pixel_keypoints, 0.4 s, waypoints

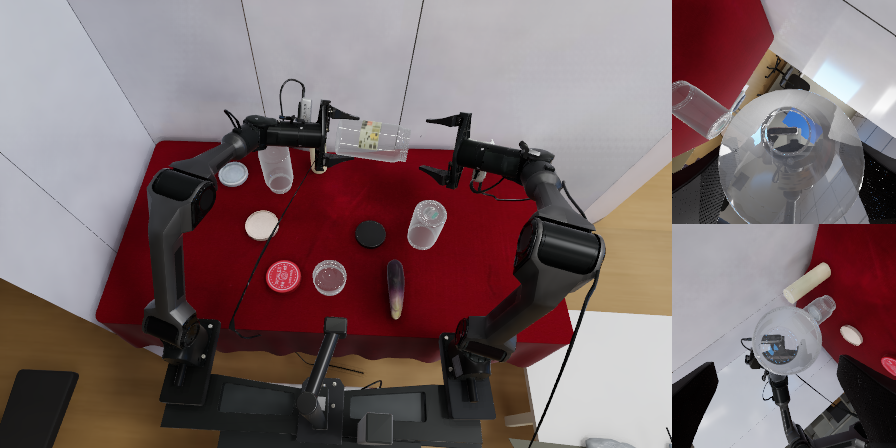R 211 -178 879, -77 -31 57, -6 91 41, 100. L 35 -206 931, 96 -1 29, 11 -91 -40, 87. Camera 976, 0 -50 -87

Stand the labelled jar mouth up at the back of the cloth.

R640397504594340501585418502 L469364493521337489517396483
